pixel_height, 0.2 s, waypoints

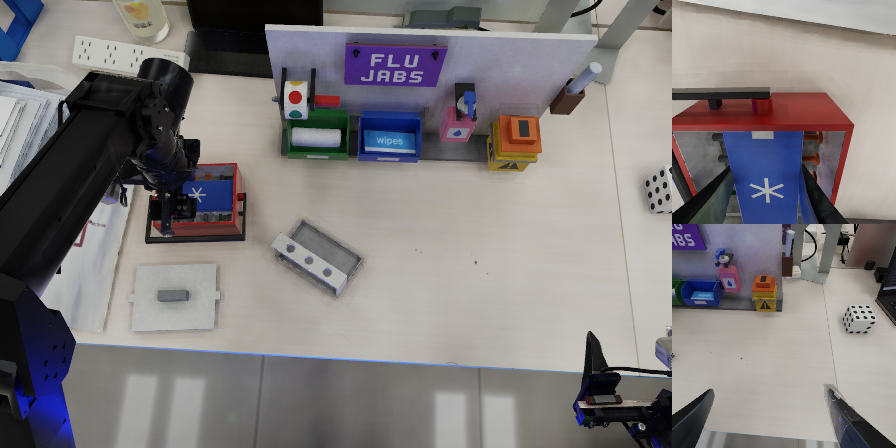R 311 550 55, -3 50 87, 100 -1 3, 83. L -208 710 280, 1 100 0, -4 0 100, 45. Camera 759, 1 95 31, 100 -1 0

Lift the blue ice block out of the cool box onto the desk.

R634342209500500500501 L183201099500501500489
